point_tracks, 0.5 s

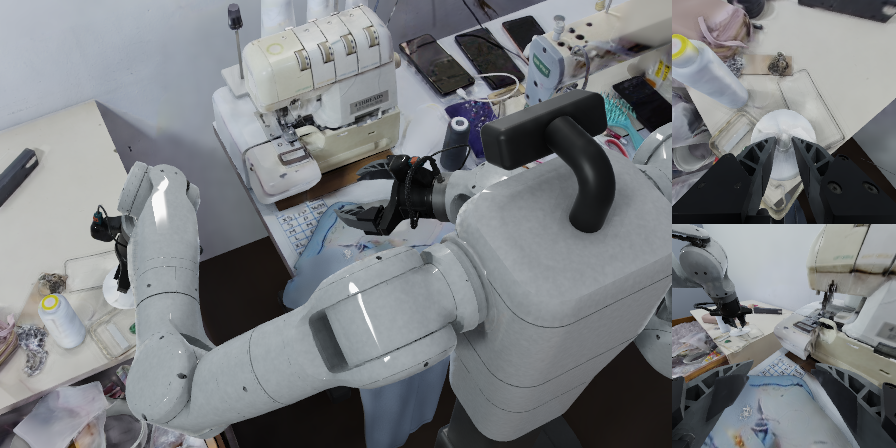R 28 -45 1330, -84 -6 54, 39 -75 54, 78. L -346 87 1394, -37 48 79, 19 -80 57, 19. Camera 1178, 0 -58 -81
0: (421.1, 198.7, 1.266)
1: (341.4, 218.4, 1.304)
2: (364.9, 173.6, 1.356)
10: (141.9, 242.6, 1.299)
11: (132.4, 266.5, 1.405)
12: (124.8, 286.0, 1.383)

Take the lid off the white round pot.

0: (421.1, 198.5, 1.266)
1: (341.3, 218.5, 1.303)
2: (364.9, 173.2, 1.356)
10: (132.0, 226.8, 1.351)
11: (122.8, 253.5, 1.454)
12: (118.2, 262.9, 1.443)
